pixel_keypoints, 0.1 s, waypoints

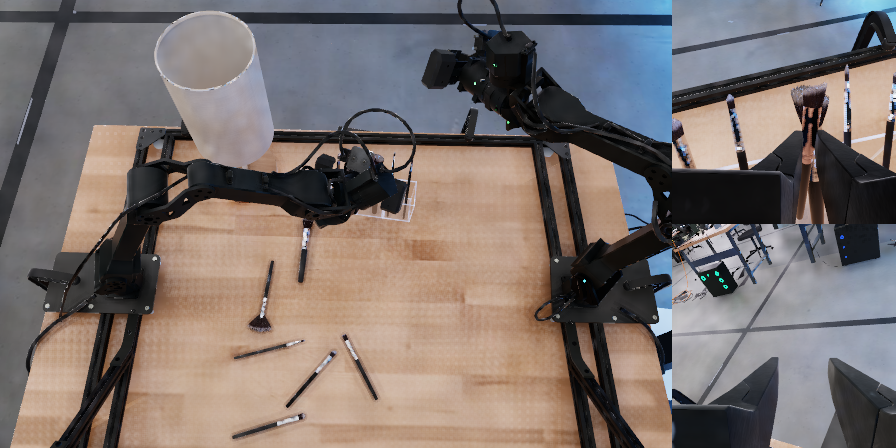R 200 -310 946, -44 -62 64, 87 -12 48, 25. L 70 -105 1035, 37 -43 82, 91 35 -23, 7. Camera 1025, 1 -42 -91

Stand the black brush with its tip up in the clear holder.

R649293500598248499618250502 L513463513539431512529426511
